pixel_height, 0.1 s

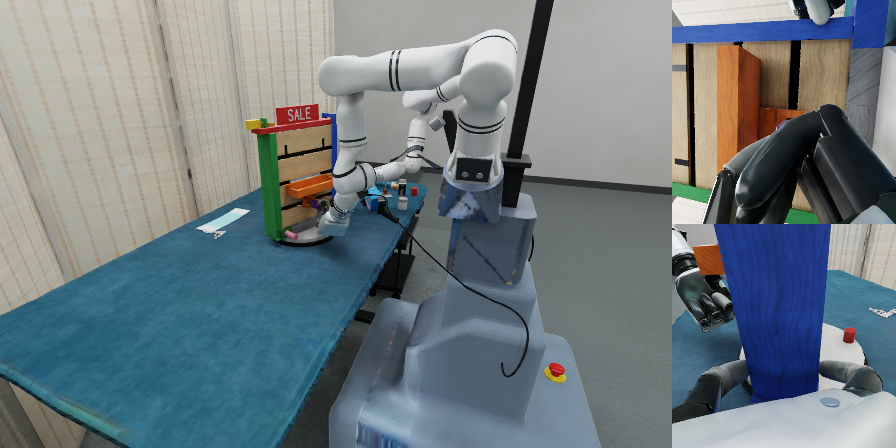R -24 399 1132, -52 25 -82, -84 5 54, 61, tips -4 84 134, -14 135 153, -15 87 76, -34 79 72, -51 80 66. L -52 374 987, -48 -24 84, -13 97 20, 11, tips 0 96 116, 21 112 147, 21 87 84, 37 78 73, 54 80 67. Camera 486, 0 40 92, 100 1 0

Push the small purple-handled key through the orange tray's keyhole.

R330199087499497500495t500500500i500499500 L320206114498497498489t500500501r500500500
